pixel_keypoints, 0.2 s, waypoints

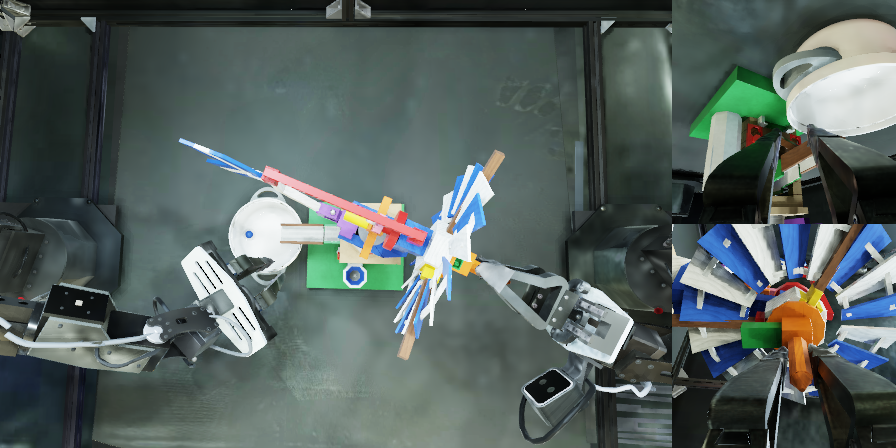R 153 46 420, -92 -39 5, -7 5 -100, 13. L -92 69 603, 41 -23 88, -60 -80 7, 18. Camera 694, -2 -9 -100

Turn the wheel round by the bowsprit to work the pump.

R758636500645563485651570516 L384619500429552500446587500
